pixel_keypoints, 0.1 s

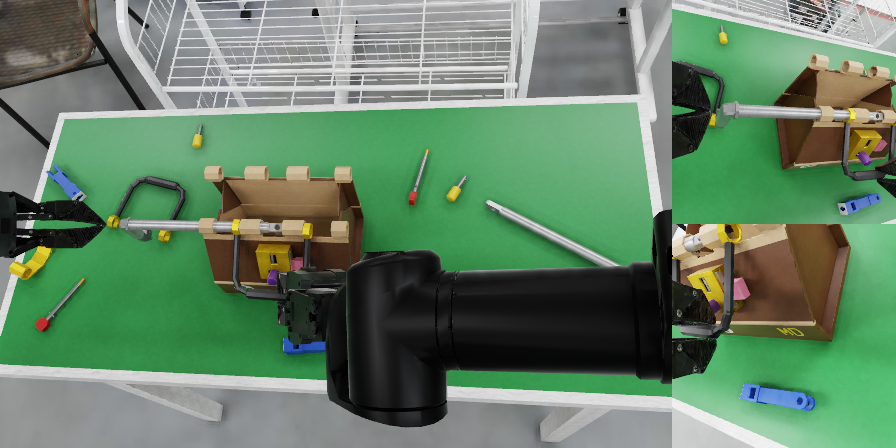R -66 94 814, -34 4 94, 2 100 -3, 11. L -326 1 857, 66 1 75, 0 100 -1, 0. Camera 915, -16 -41 -90

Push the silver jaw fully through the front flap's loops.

R478619500449597500449620500 L177503511268514510268493510
